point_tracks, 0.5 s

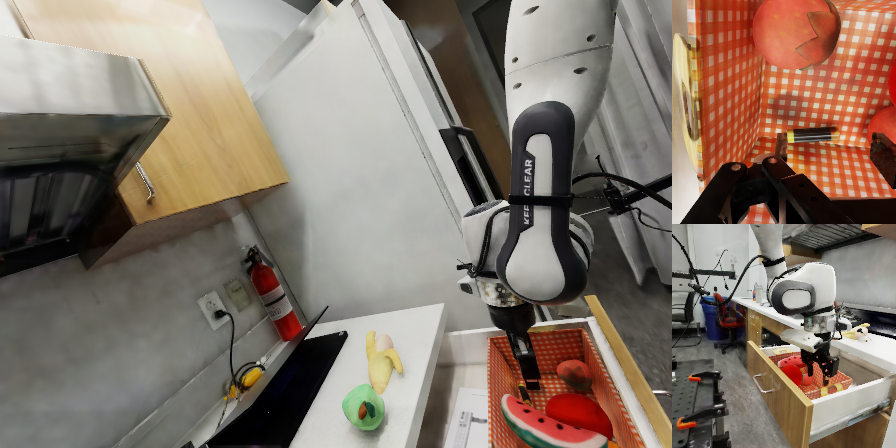R 377 291 538, 34 93 14, -35 26 -90, 60. Camera 378, -44 -90 -8
0: (512.7, 318.4, 0.521)
1: (522.3, 357.8, 0.574)
2: (533.8, 388.5, 0.502)

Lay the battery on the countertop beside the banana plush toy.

0: (513.7, 341.1, 0.537)
1: (522.7, 377.3, 0.590)
2: (534.6, 409.7, 0.518)
